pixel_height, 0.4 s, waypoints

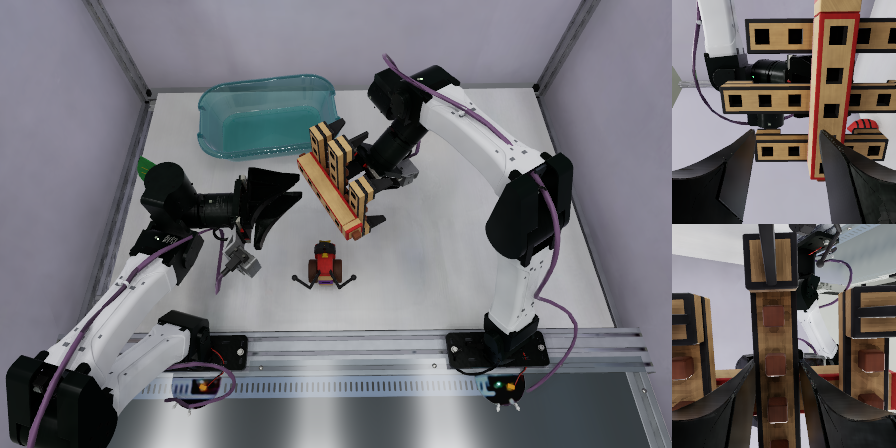R 3 630 410, -60 73 -34, 51 2 -86, 31. L -76 566 372, 100 -1 2, 1 100 4, 51. Camera 872, -1 88 48, 100 1 0

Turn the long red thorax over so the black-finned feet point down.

R341192256497500502486 L294193282496501501501
